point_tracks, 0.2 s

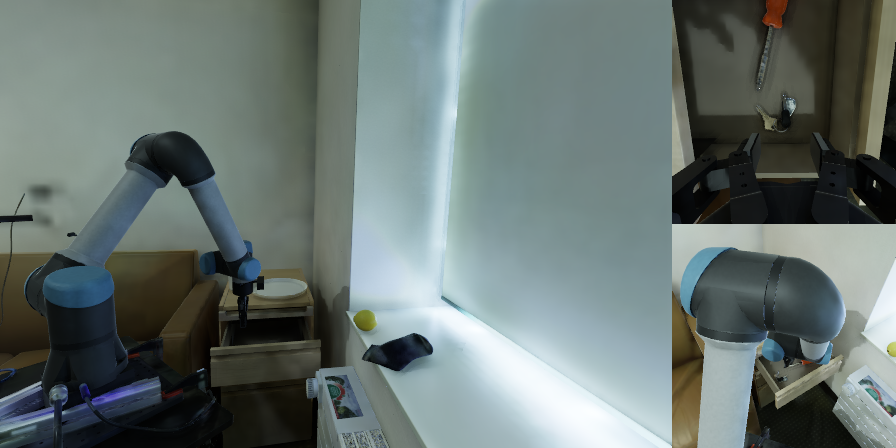R -350 365 1248, -2 99 13, 20 13 -97, 45. Camera 713, 1 -99 -13
0: (242.9, 289.6, 1.232)
1: (244.2, 316.7, 1.279)
2: (243.0, 323.8, 1.216)

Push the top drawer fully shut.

0: (243.0, 290.2, 1.231)
1: (244.2, 317.3, 1.278)
2: (243.0, 324.4, 1.215)
